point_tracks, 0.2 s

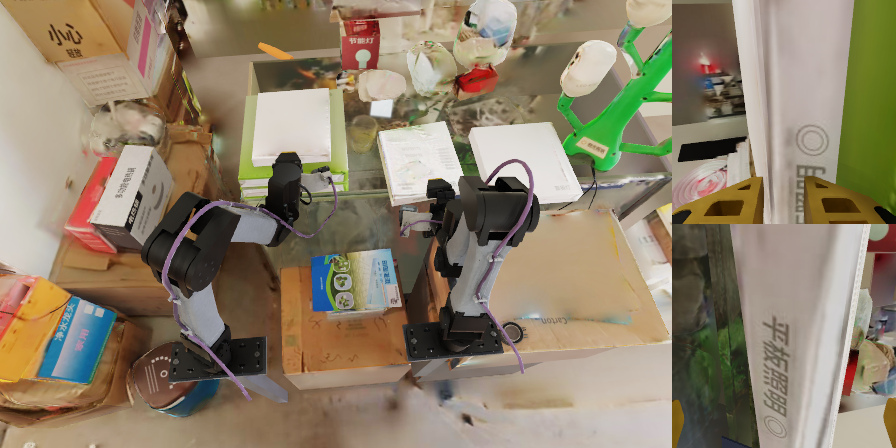R 246 -64 1020, -11 -63 77, -7 -77 -64, 92. L -111 -159 965, -2 -73 68, 2 68 73, 14. Camera 896, -2 -47 -88
0: (445.4, 228.7, 0.927)
1: (428.5, 216.1, 1.055)
2: (432.3, 181.4, 0.984)
10: (287.7, 192.5, 0.884)
11: (291.6, 164.9, 0.977)
12: (290.2, 153.9, 0.952)

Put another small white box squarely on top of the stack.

0: (443.9, 228.4, 0.930)
1: (427.7, 215.9, 1.058)
2: (431.7, 181.0, 0.986)
10: (287.6, 192.6, 0.884)
11: (291.5, 164.9, 0.977)
12: (290.1, 153.9, 0.952)
